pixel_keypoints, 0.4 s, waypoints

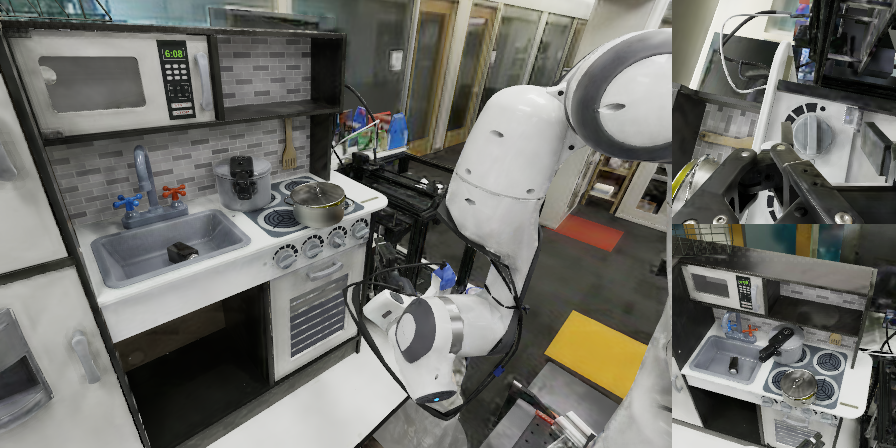R 101 61 833, -18 -63 75, 6 76 65, 54. Camera 904, 5 -87 -48

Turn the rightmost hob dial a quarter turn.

R561594492547520497545550491
